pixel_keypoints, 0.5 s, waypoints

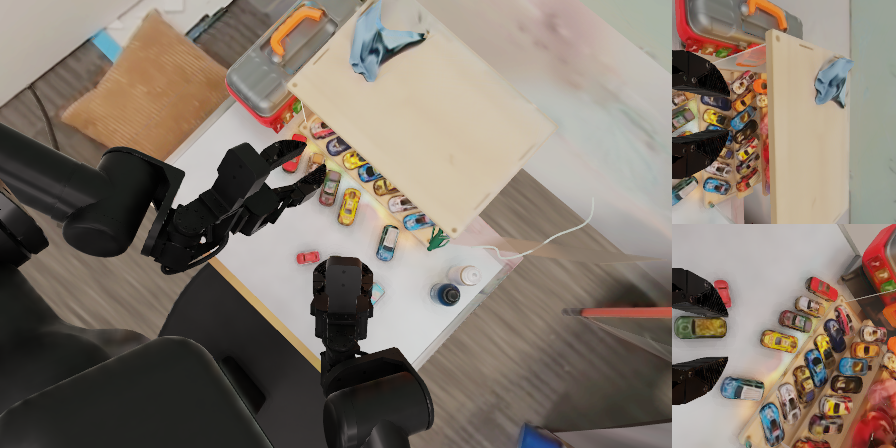R 12 76 1024, 3 -48 88, 100 4 -1, 44. L -43 -92 892, 61 -46 65, 67 73 -11, 36. Camera 1097, -1 -9 -100

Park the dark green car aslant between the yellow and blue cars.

R500619516480558515520559515 L393440469470416466446367466
